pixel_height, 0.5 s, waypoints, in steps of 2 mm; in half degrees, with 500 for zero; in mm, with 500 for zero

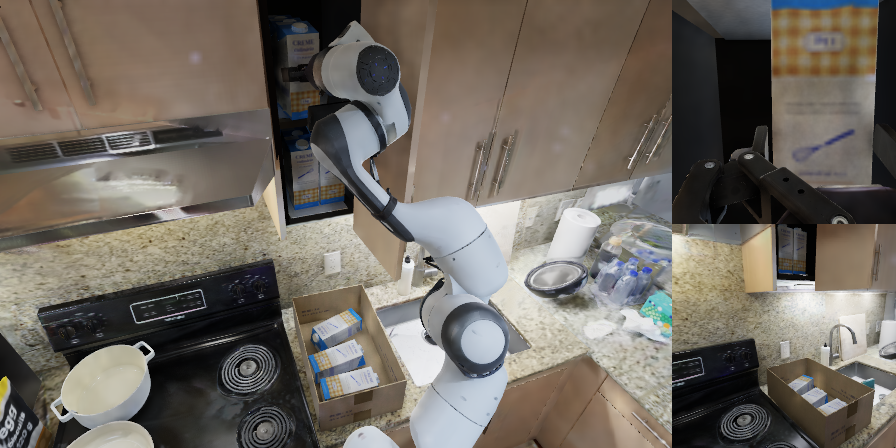R -66 202 887, -36 21 91, -93 -1 -37, 79. Camera 1198, 0 57 82, 100 1 0

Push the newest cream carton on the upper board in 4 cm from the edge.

R312099470487498494460
